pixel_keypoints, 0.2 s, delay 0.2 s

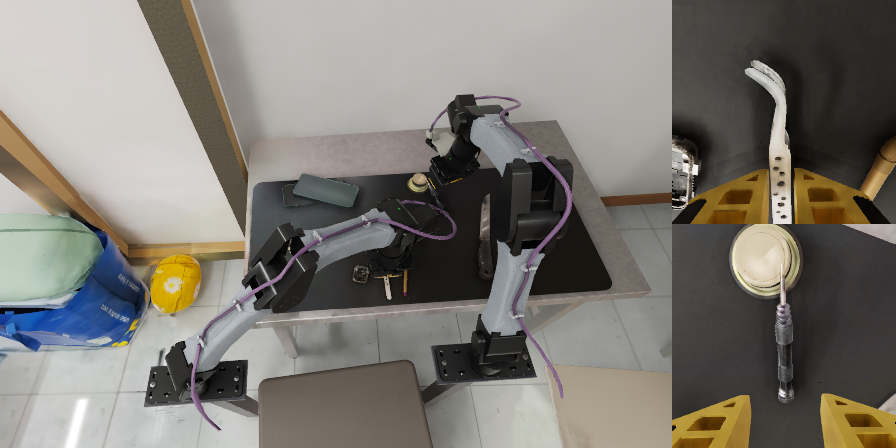R 280 -113 958, -5 39 92, 92 -34 19, 32. L 123 120 916, 2 52 85, 100 -7 2, 8. Camera 861, -2 -53 -85

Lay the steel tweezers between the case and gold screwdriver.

R623398507597441506616431508 L553539503558571503540574502
